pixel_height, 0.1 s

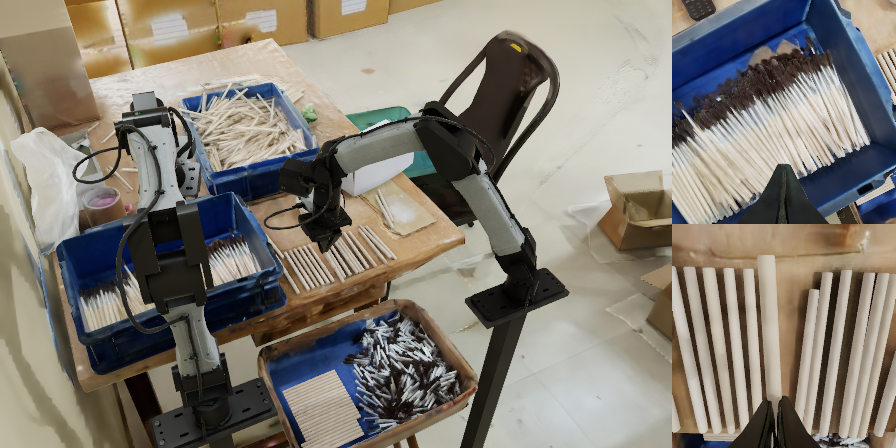R -31 927 955, -7 100 2, 88 5 47, 5. L -293 710 857, 0 91 40, 100 0 -1, 0. Camera 981, 0 67 74, 100 0 0

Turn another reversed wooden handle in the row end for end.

R324254033499502496495 L182201271500500500500
